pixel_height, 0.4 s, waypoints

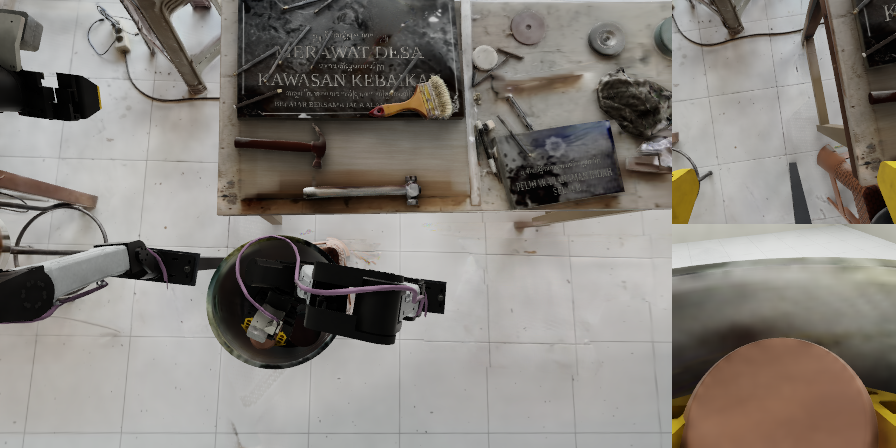R -139 785 -178, -41 31 -86, -91 -3 42, 59. L -420 500 267, 7 89 45, 99 -2 -12, 94. Camera 817, 4 99 11, 100 -4 0

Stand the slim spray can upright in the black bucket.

R265333022503504497460 L060092317500500500501
